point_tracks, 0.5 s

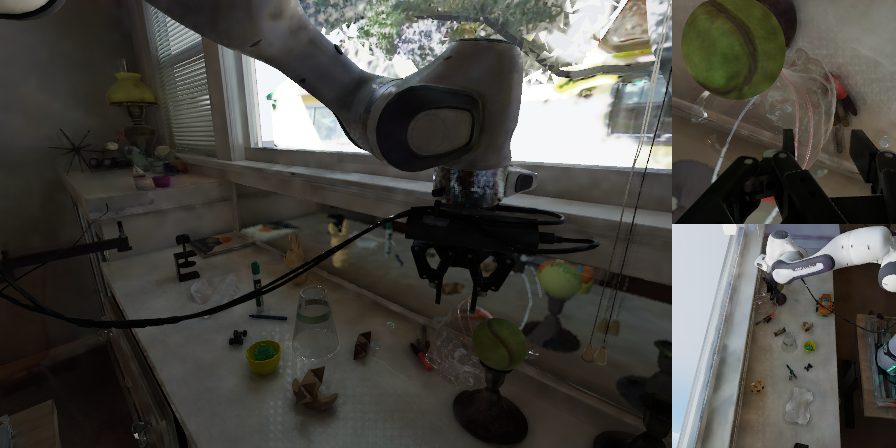R 185 114 502, 8 89 45, -92 -11 39, 45. Camera 396, -2 -96 -28
0: (463.2, 229.4, 0.449)
1: (479.4, 302.7, 0.490)
2: (434.2, 294.5, 0.515)

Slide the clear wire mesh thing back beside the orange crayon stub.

0: (464.3, 244.0, 0.462)
1: (480.3, 313.1, 0.505)
2: (437.3, 305.0, 0.530)
